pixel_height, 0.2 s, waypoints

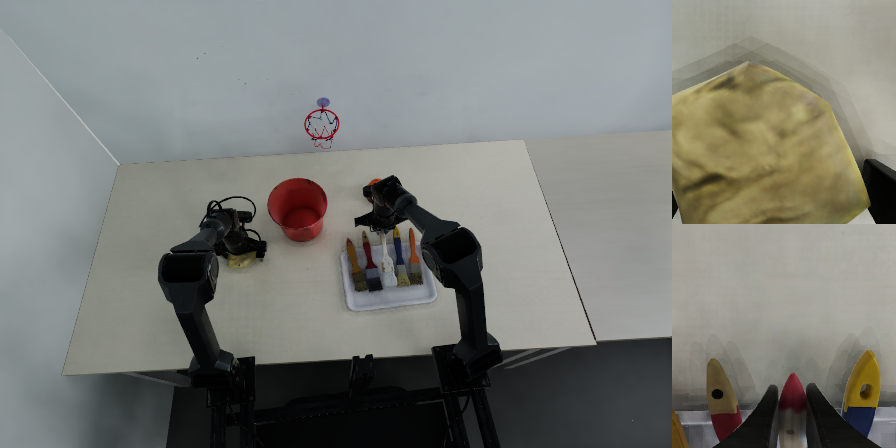R 118 1017 517, 1 100 2, 99 -1 11, 14. L -297 1059 455, 0 100 -2, 100 0 -7, 100. Camera 1071, -2 88 47, 100 2 0

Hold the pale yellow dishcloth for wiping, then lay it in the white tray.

R382230055500500500486 L244255013499499500500
